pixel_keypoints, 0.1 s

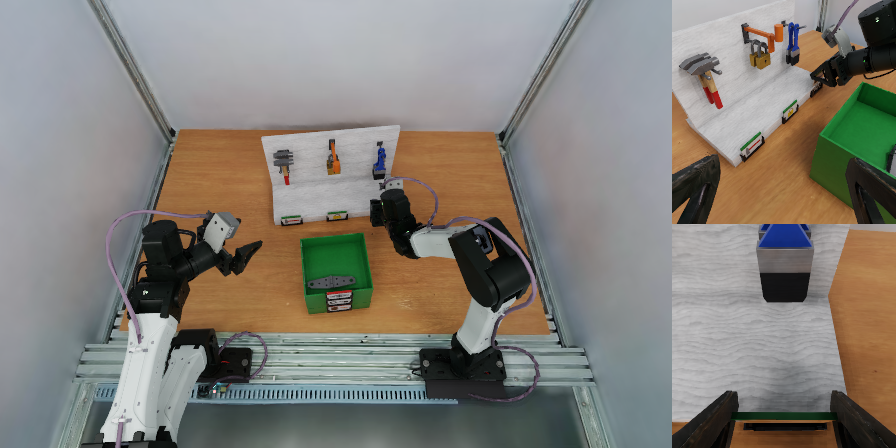R 137 -64 1051, -10 -46 88, 99 -8 7, 55. L -196 22 804, 66 -41 63, 71 62 -35, 75. Camera 951, 1 -50 -86

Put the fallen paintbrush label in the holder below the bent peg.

R558496505543470507554468505 L362553500426537499397494501
